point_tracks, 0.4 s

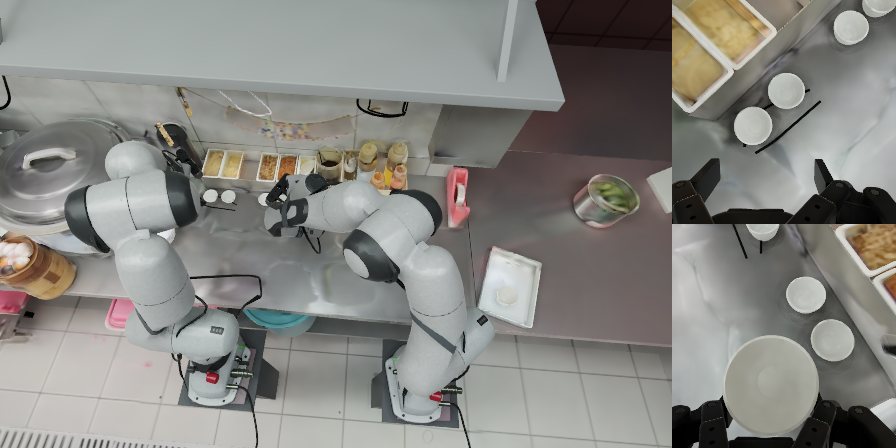R -185 -31 1317, -38 23 90, 51 -76 41, 65. L -503 -103 1312, 22 28 93, 64 68 -35, 88. Camera 1221, 2 -47 -88
0: (294.4, 206.8, 1.209)
1: (278.9, 224.4, 1.300)
2: (292.0, 207.1, 1.334)
10: (177.5, 183.0, 1.200)
11: (205.8, 205.7, 1.293)
12: (190.8, 186.2, 1.332)

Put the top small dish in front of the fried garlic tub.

0: (290.9, 208.8, 1.229)
1: (278.9, 221.8, 1.328)
2: (285.9, 213.1, 1.346)
10: (177.5, 182.9, 1.200)
11: (205.7, 205.6, 1.294)
12: (190.7, 186.1, 1.332)
